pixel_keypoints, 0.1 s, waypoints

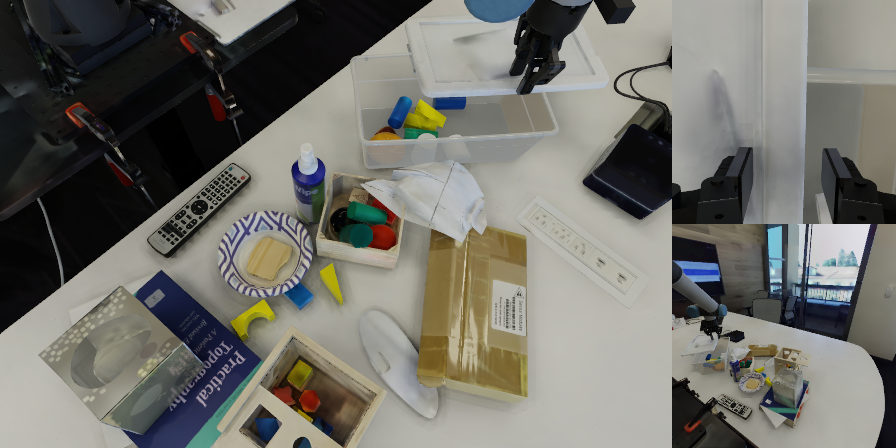R 312 -248 720, 0 45 89, 10 89 -45, 36. Camera 670, 1 -45 -89

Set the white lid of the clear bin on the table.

R716186510679264506688297509
